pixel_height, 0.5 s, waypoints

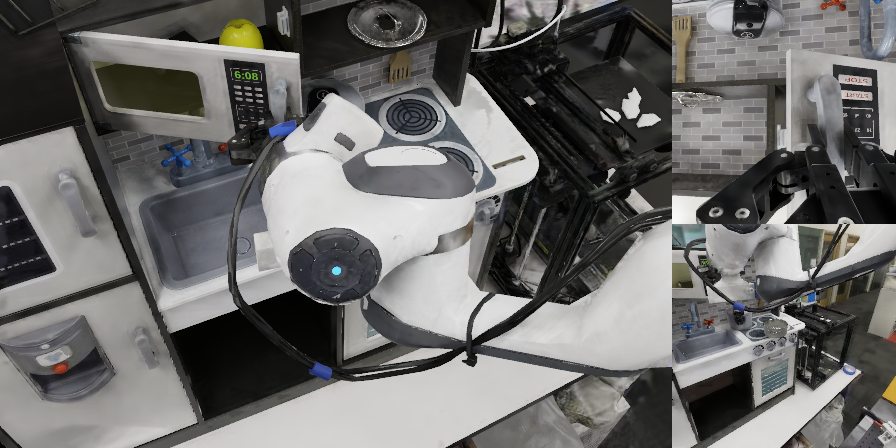R -67 595 603, -21 41 89, -97 0 -22, 18. Camera 1399, 0 80 60, 100 0 0

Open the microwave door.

R249170805500518500482
